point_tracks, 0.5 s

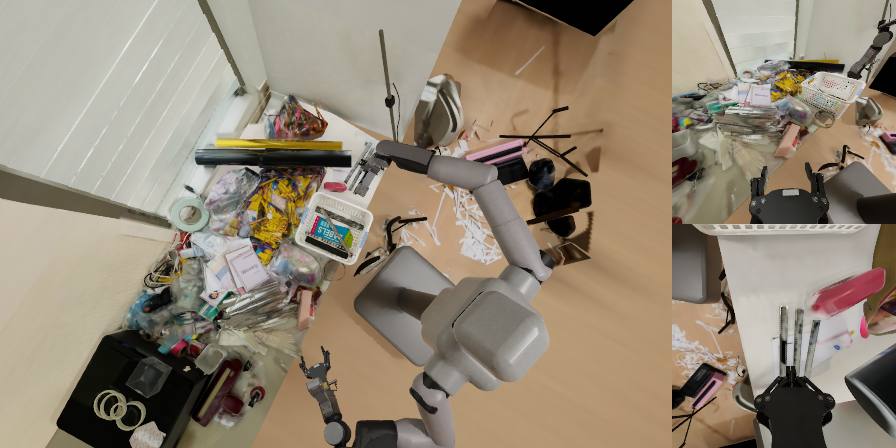R 125 -228 1427, -18 4 98, -85 -51 -14, 0. L -82 464 1199, -33 -65 69, 91 -40 6, 70. Camera 1406, 0 -14 -99
0: (373.8, 164.0, 1.309)
1: (367.6, 171.2, 1.429)
2: (363.6, 168.7, 1.426)
10: (323.2, 388.1, 1.117)
11: (324.6, 349.5, 1.202)
12: (301.1, 360.4, 1.196)

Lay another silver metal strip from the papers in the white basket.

0: (373.3, 166.3, 1.325)
1: (367.1, 173.4, 1.444)
2: (363.2, 170.9, 1.442)
